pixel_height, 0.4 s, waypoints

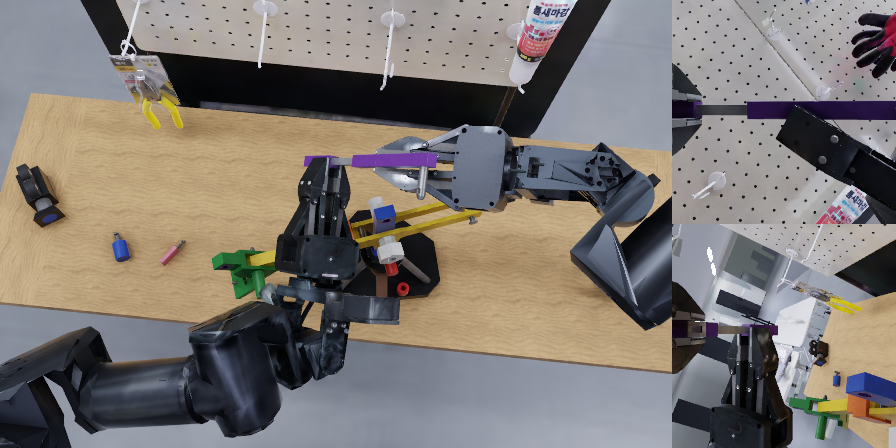R 59 647 319, -92 32 23, -12 35 -93, 13. L -11 710 339, 11 -33 94, 79 61 12, 13. Camera 1164, 0 93 36, 100 0 0

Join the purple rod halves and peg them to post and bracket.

R391164517500500500487 L332173461500500500487
